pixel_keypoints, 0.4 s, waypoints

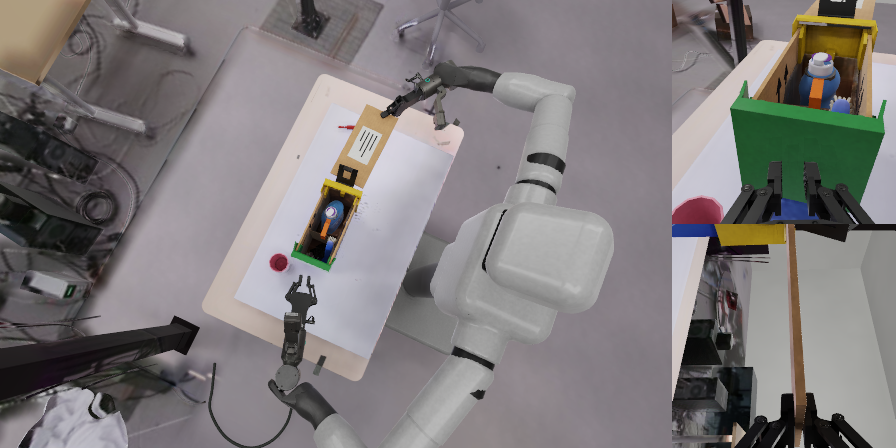R 146 -335 1108, -84 53 -9, 0 -18 -98, 5. L -89 157 1020, 13 -92 36, 99 13 -2, 16. Camera 1240, 0 -19 -98

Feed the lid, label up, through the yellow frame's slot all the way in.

R577314499545344495546341503 L463643506477582506462578506
